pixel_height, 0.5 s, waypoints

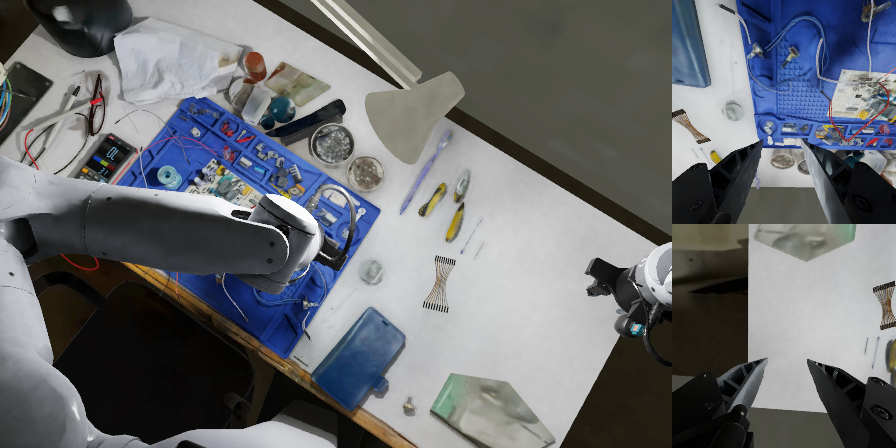R 413 833 91, -3 100 -4, -84 0 54, 45. L -32 849 203, 17 95 25, -84 1 54, 44. Camera 965, 0 97 25, 100 0 0

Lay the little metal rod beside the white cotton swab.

done
